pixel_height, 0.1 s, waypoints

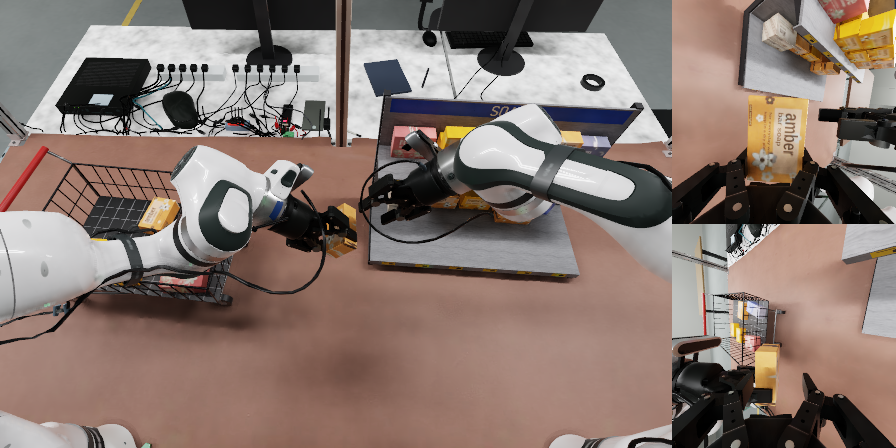R 79 658 445, -71 70 -1, 70 71 5, 68. L 14 698 397, 72 70 0, 70 -72 5, 63. Camera 1011, 0 84 54, 100 0 0

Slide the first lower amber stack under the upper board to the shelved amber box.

R369208370497505502501 L342243314501501500460
